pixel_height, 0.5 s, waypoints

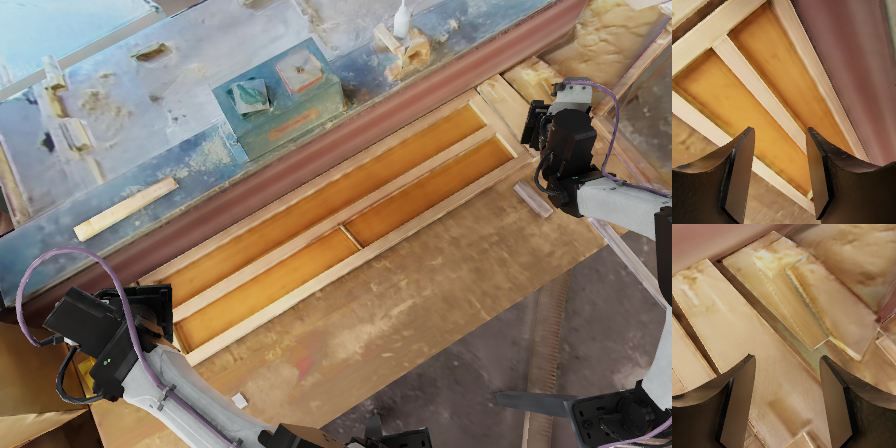R 375 830 513, 19 31 93, 98 -10 -17, 51. L -351 728 124, -39 81 43, 6 -44 89, 42. Camera 899, -7 94 33, 100 8 0

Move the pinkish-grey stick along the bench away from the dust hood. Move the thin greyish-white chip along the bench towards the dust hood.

R546145078484464502499 L187341137485537521501
